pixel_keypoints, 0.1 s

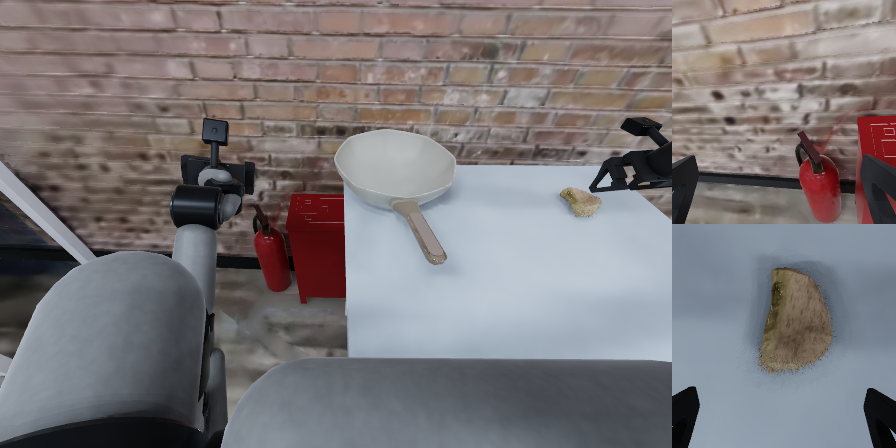R 613 -82 607, -3 34 94, 100 -6 5, 89. L -248 -124 615, -19 -41 89, 97 6 23, 89. Base. Camera 478, 0 -70 -72

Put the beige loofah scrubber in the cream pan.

R844393501755439502800434507 L378440500415421500363413500 B500500500
